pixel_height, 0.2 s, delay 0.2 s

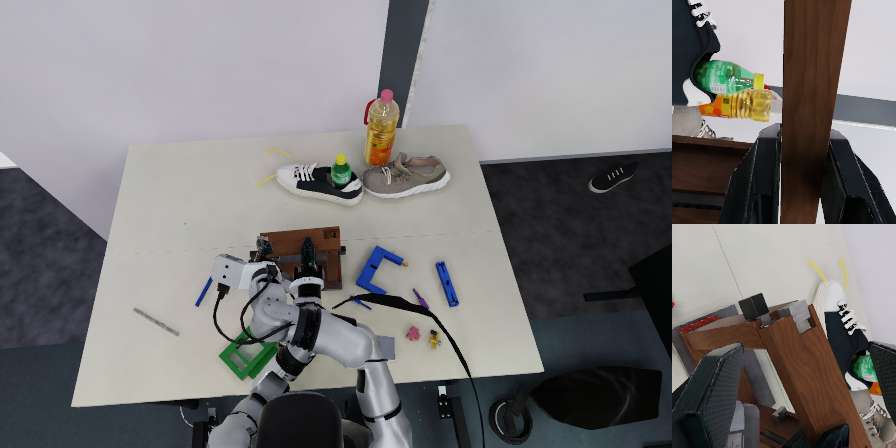R -158 747 322, -30 63 72, 29 -66 69, 62. L -57 804 380, -4 0 100, -12 -99 -1, 16. Camera 1035, 0 88 47, 100 -1 0

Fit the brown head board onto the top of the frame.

L306243231500498499484
